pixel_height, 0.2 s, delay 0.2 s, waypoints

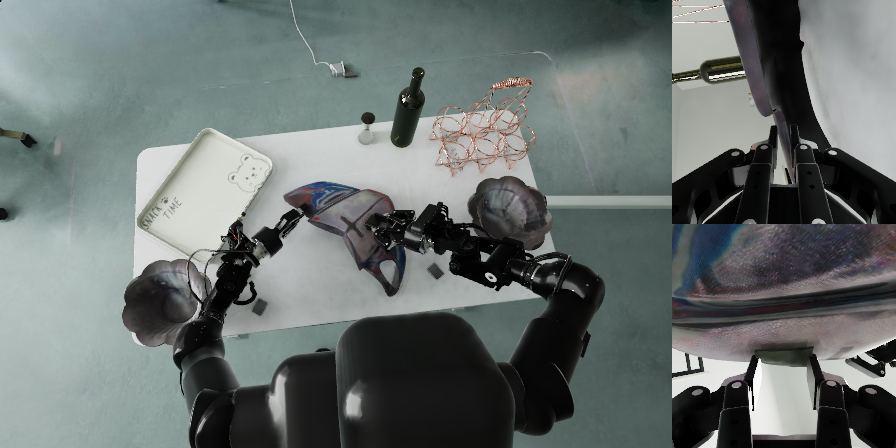R 90 1062 350, -76 48 45, -60 -23 -76, 38. L -102 1091 396, 66 19 73, -23 97 -5, 15. Camera 1166, -1 95 31, 100 1 0

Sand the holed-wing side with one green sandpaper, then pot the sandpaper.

R368227110502494499462 L304212065498501503485
